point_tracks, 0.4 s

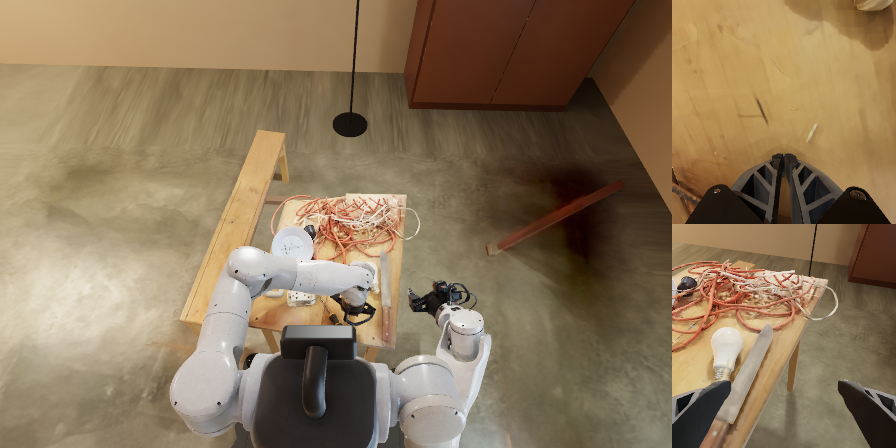R 263 195 1141, -23 -32 92, 96 -22 16, 82. L 47 298 1251, -2 54 84, 92 34 -20, 2. Camera 1222, 2 -55 -84
0: (441.9, 309.2, 1.031)
1: (407.0, 292.6, 1.133)
2: (438.3, 284.1, 1.149)
10: (352.0, 300.3, 1.151)
11: (353.1, 315.1, 1.249)
12: (347.0, 312.6, 1.254)

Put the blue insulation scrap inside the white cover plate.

10: (352.0, 300.0, 1.145)
11: (352.8, 314.9, 1.243)
12: (347.2, 312.6, 1.247)
